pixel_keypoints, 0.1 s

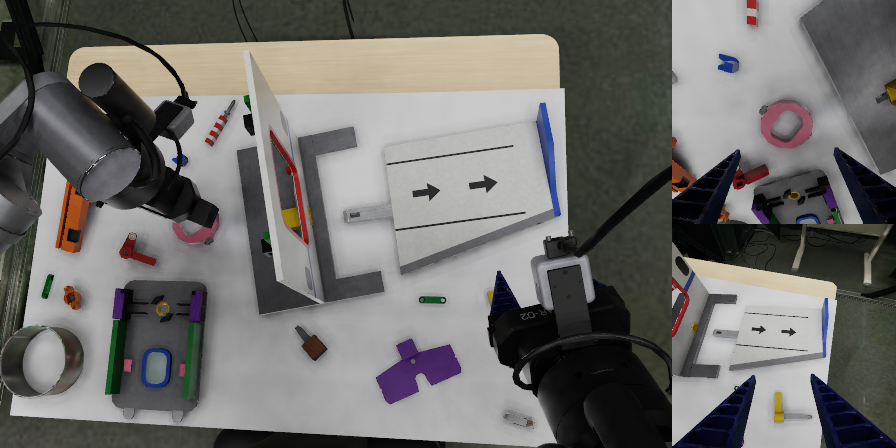R 203 50 638, -8 -57 82, 96 -25 -8, 56. L -218 -20 842, 14 20 97, 92 34 -20, 94. Camera 856, -13 -21 -97

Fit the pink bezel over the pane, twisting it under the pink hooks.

R737697500654585500728556499 L311455520379505519318468516
